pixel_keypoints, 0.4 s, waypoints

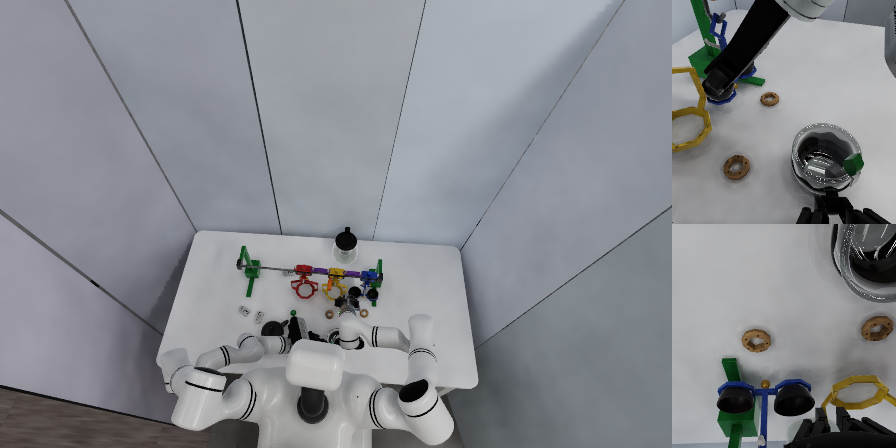R 41 283 1390, 1 -13 99, -100 -6 0, 13. L -52 441 1344, 65 22 73, 29 81 -50, 12. Camera 1409, 3 -54 -84

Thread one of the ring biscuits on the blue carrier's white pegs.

R525632489532626491513625490 L462673491487676491486669487
